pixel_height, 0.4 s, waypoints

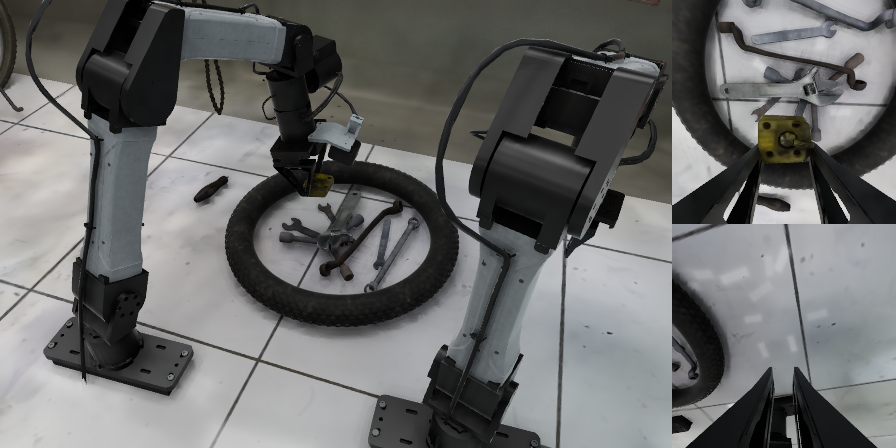R 308 507 535, -1 100 -1, 86 1 -52, 22. L -46 539 729, 16 99 -5, -28 0 -96, 50. Camera 641, 0 66 75, 100 0 0

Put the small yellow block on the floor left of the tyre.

R560245134500500500501 L308182099500500501495
